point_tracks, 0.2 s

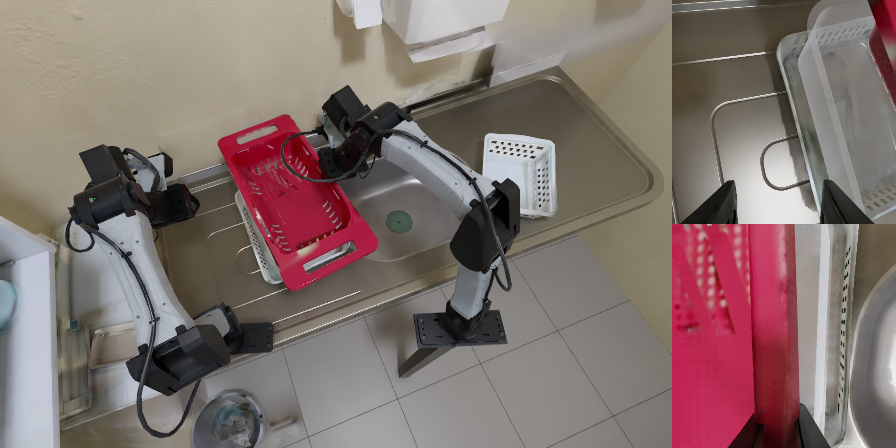R -20 -110 835, -44 27 85, 83 -23 50, 13. L -311 -37 756, 13 -8 99, 95 -27 -15, 39. Camera 904, -2 -47 -88
0: (352.5, 152.8, 0.732)
1: (321.1, 177.0, 0.826)
2: (333.3, 174.7, 0.843)
10: (148.6, 208.1, 0.637)
11: (198.5, 202.1, 0.751)
12: (173.0, 209.9, 0.760)

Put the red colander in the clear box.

0: (338.7, 152.0, 0.748)
1: (314.0, 171.0, 0.851)
2: (321.6, 169.6, 0.860)
10: (148.7, 208.1, 0.637)
11: (198.7, 202.0, 0.751)
12: (173.0, 209.9, 0.760)
